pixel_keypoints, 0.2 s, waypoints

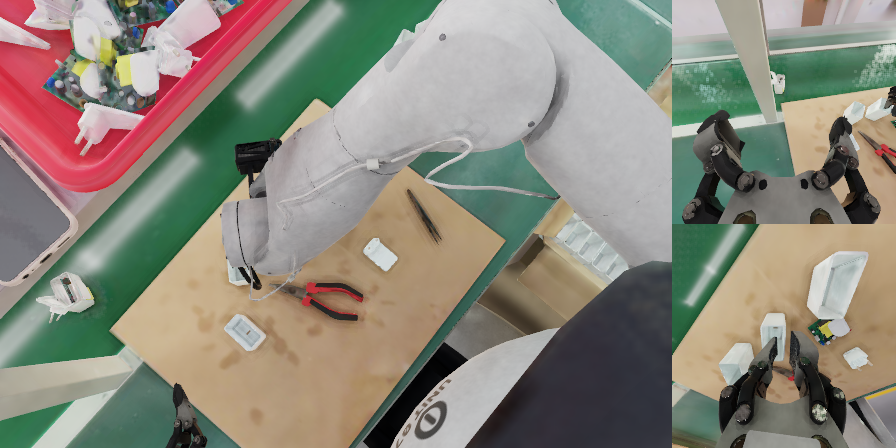R -84 -4 858, -4 -6 100, 99 -15 3, 16. L -258 249 678, -64 -66 40, 75 -65 13, 120. Camera 898, 0 -20 -98

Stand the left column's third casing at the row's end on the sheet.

R443493461435491466461485466
